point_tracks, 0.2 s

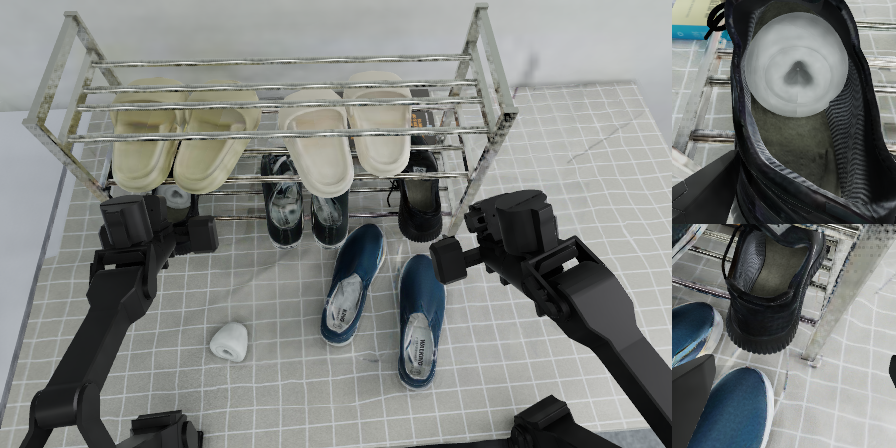R 220 12 719, -16 -29 94, 95 -31 7, 86. L -302 -3 822, -6 -38 92, 100 -7 4, 65. Camera 864, 0 -47 -88
0: (512.4, 258.7, 0.606)
1: (442.0, 241.7, 0.715)
2: (503.1, 221.4, 0.722)
10: (151.3, 250.8, 0.711)
11: (195.2, 221.0, 0.823)
12: (148.7, 224.2, 0.820)

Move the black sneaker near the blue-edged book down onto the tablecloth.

0: (512.3, 258.7, 0.606)
1: (442.0, 241.7, 0.715)
2: (503.2, 221.4, 0.722)
10: (148.8, 253.2, 0.699)
11: (182.4, 223.4, 0.810)
12: (158.0, 225.0, 0.809)
